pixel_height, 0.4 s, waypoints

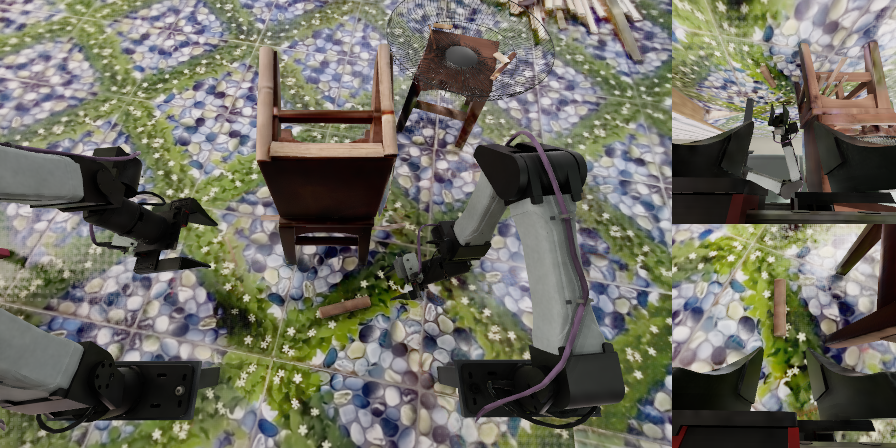R 158 785 169, -87 46 -20, -23 -1 97, 61. L -253 583 208, 34 94 -1, 0 1 100, 86. Camera 899, 2 92 40, 100 -2 0

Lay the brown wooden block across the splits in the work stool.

R385296078497499501501 L206245316500500500501
